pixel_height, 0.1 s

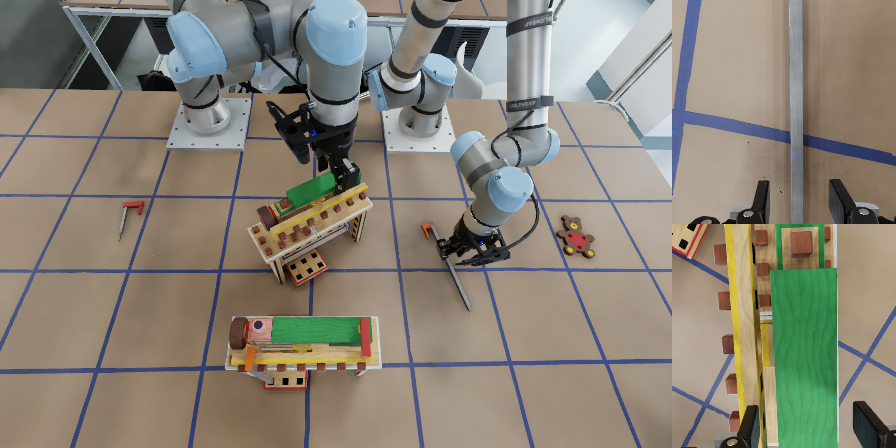R 13 521 408, 0 100 0, -53 0 85, 66. L 348 768 354, 0 100 0, -97 0 -24, 44. Camera 809, 4 87 50, 100 -4 0

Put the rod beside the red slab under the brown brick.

R331179287500500500501 L450255032500500500499
